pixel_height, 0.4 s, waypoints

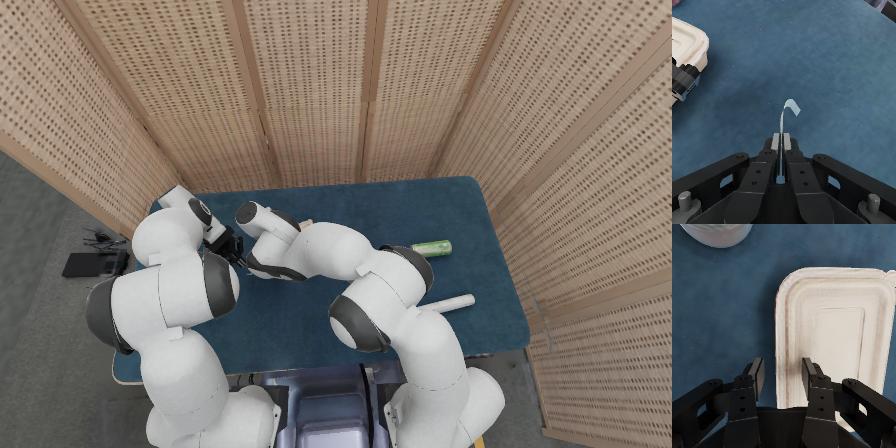R -166 1042 450, 22 97 10, 88 -24 42, 35. L -325 1010 383, 46 82 -34, -59 0 -81, 2. Camera 1108, 0 88 47, 100 0 0

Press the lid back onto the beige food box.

R290244121500500500499 L254255100500500500498
